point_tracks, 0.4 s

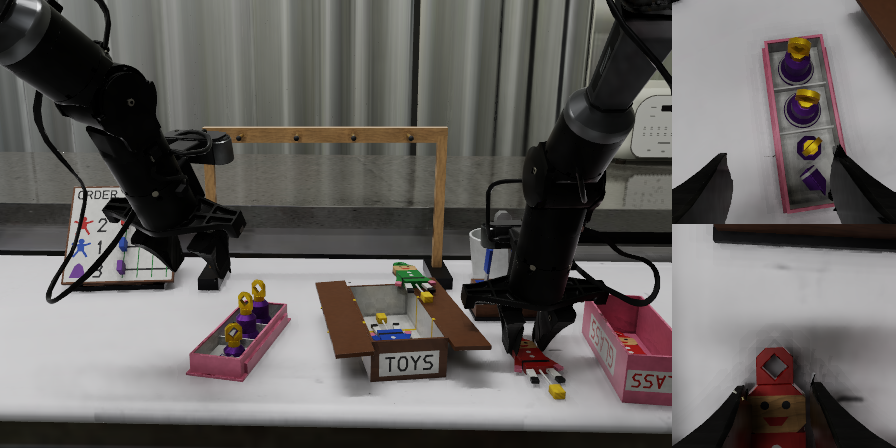R 215 135 715, -2 83 55, 100 -2 6, 30. L -149 41 670, 21 70 69, 92 10 -38, 50. Camera 323, 0 -97 -25
0: (543.0, 256.9, 0.649)
1: (501.0, 341.6, 0.714)
2: (543.6, 340.2, 0.717)
10: (152.5, 178.9, 0.588)
11: (225.6, 266.1, 0.657)
12: (171.4, 258.3, 0.683)

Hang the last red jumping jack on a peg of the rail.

0: (544.7, 234.1, 0.642)
1: (506.0, 321.7, 0.706)
2: (541.3, 320.6, 0.709)
10: (152.5, 179.0, 0.588)
11: (225.9, 266.1, 0.657)
12: (171.3, 258.2, 0.683)
